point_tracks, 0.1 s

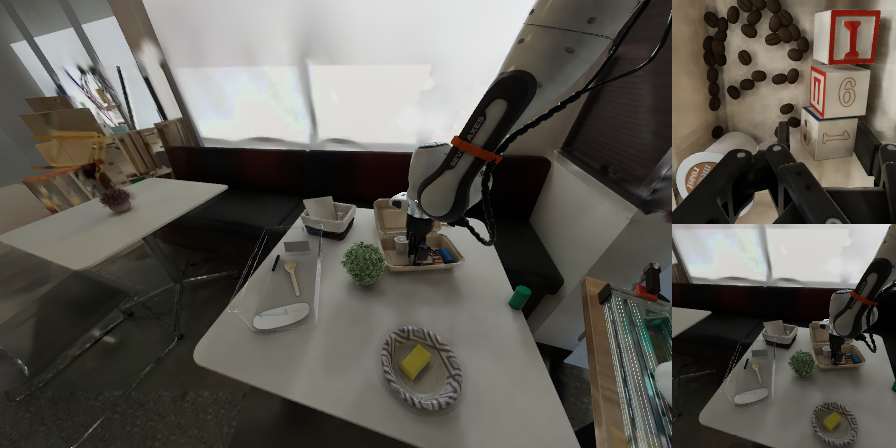R 246 108 686, 7 85 53, 0 53 -85, 50. Camera 518, -7 -83 -56
0: (419.2, 226.2, 0.623)
1: (411.0, 251.4, 0.716)
2: (417.8, 266.1, 0.657)

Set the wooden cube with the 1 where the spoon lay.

0: (419.6, 226.0, 0.622)
1: (411.5, 251.7, 0.713)
2: (417.9, 265.5, 0.657)
